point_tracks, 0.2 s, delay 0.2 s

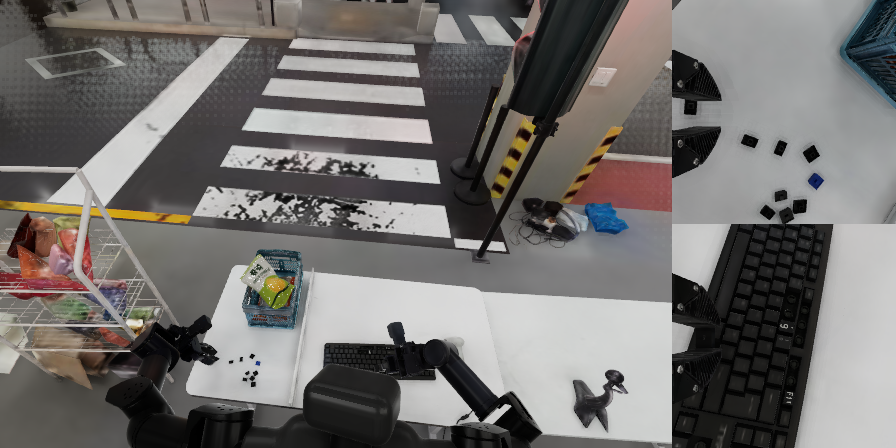R 174 548 1252, -28 50 82, 95 -1 32, 19. L -475 514 1283, 38 55 74, 51 54 -67, 23. Camera 1332, 2 -69 -72
0: (395.5, 363.6, 1.153)
1: (377.4, 369.3, 1.245)
2: (386.6, 367.7, 1.258)
10: (191.8, 348.0, 1.194)
11: (215.2, 361.0, 1.268)
12: (212.2, 351.9, 1.297)

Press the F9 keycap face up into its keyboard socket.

0: (389.9, 359.3, 1.165)
1: (379.5, 368.6, 1.258)
2: (386.2, 368.5, 1.261)
10: (193.5, 350.1, 1.195)
11: (214.2, 362.5, 1.277)
12: (211.8, 352.6, 1.303)
